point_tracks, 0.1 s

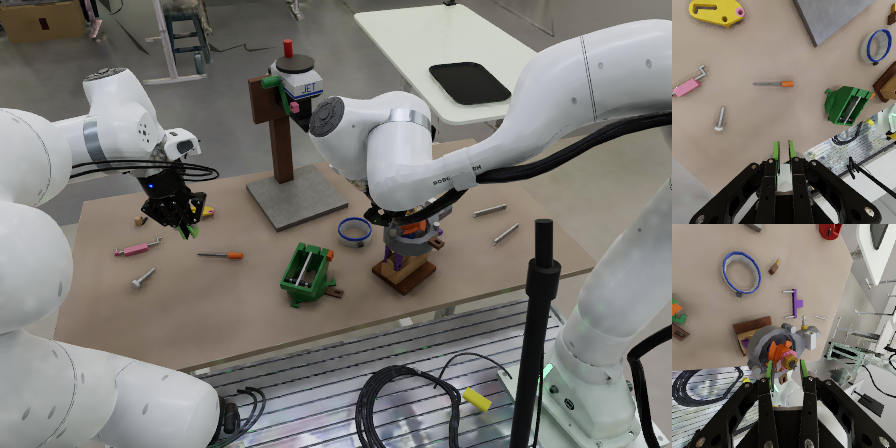R 143 -27 995, 46 38 81, 64 -77 0, 43. L -298 16 988, 21 75 63, 98 -11 -19, 18. Camera 834, 0 -75 -66
0: (383.5, 184.9, 0.898)
1: (395.7, 222.6, 0.995)
2: (415.5, 199.0, 0.995)
10: (164.3, 185.1, 0.912)
11: (198.2, 231.0, 0.984)
12: (181.3, 232.9, 0.991)

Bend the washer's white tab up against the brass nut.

0: (391.3, 178.1, 0.899)
1: (397.6, 220.5, 0.993)
2: (418.4, 198.2, 0.998)
10: (164.3, 185.0, 0.912)
11: (198.2, 231.0, 0.984)
12: (181.2, 232.9, 0.991)
